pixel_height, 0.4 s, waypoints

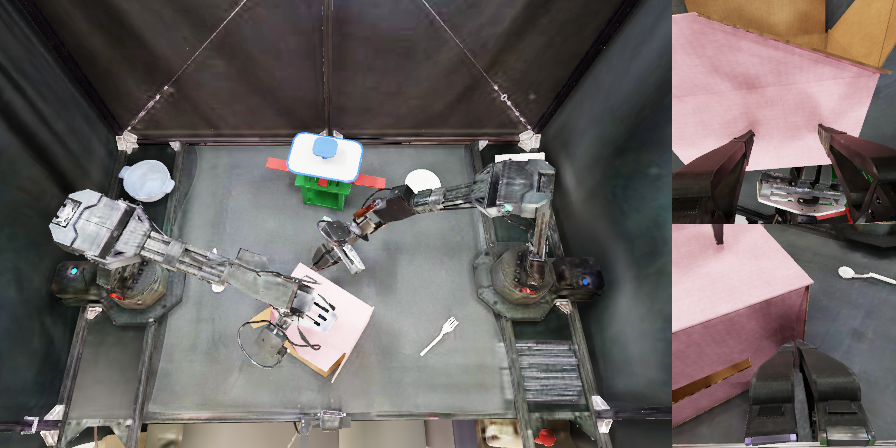R -47 948 318, -75 42 -51, -56 0 83, 0. L -46 881 216, 10 98 15, -83 0 55, 58. Camera 1033, 1 91 42, 100 -1 0

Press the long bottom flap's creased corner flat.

R313269087499499500500 L309304148501499503501
